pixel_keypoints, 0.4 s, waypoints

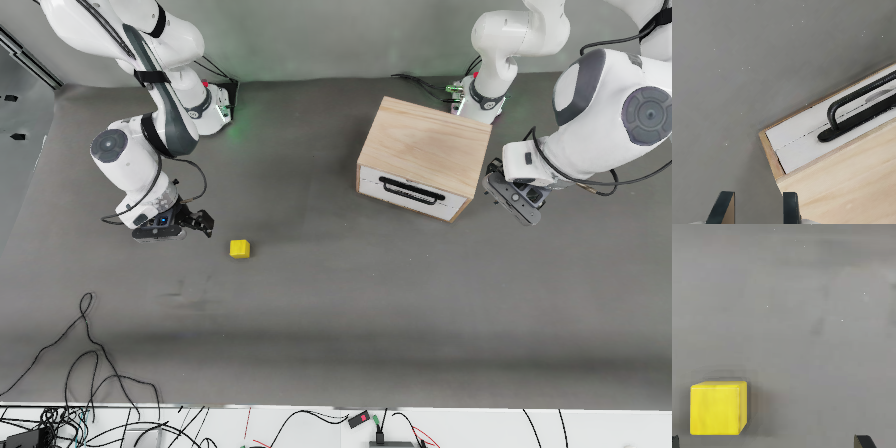R -393 32 887, 5 51 86, -100 8 2, 83. L 363 -69 733, -6 19 98, -70 -70 9, 23. Camera 1040, -4 -34 -94

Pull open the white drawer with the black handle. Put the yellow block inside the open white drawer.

R382487636412521614379524614 L642447604615445590620474592
